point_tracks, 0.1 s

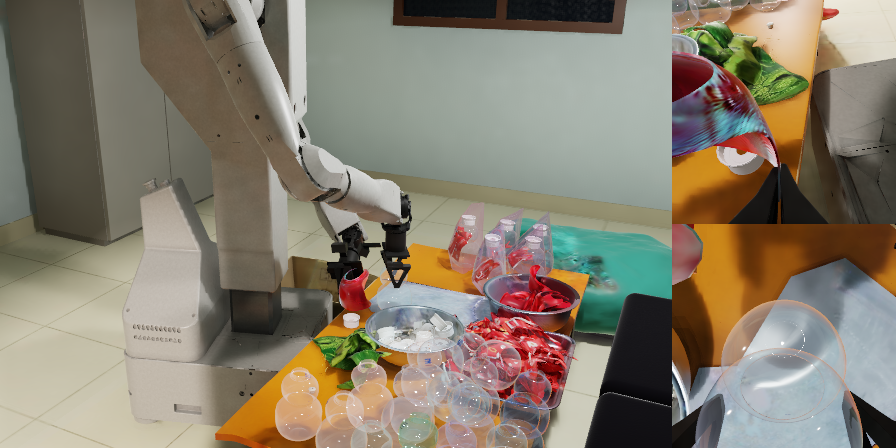R 164 152 1995, 0 94 34, -6 -33 94, 73. L 13 191 2012, -19 65 -74, -96 4 29, 2. Base. Camera 935, 0 -94 -34
0: (395.9, 238.2, 1.955)
1: (396.9, 285.3, 1.951)
2: (392.5, 271.7, 2.039)
10: (348.4, 262.5, 2.100)
11: (337.1, 291.7, 2.015)
12: (344.5, 291.6, 2.009)
base: (0.000, 0.000, 0.000)

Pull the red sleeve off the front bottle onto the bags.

0: (395.9, 238.2, 1.954)
1: (396.7, 284.5, 1.956)
2: (392.8, 272.6, 2.033)
10: (348.6, 262.3, 2.102)
11: (337.5, 291.6, 2.017)
12: (344.3, 291.6, 2.011)
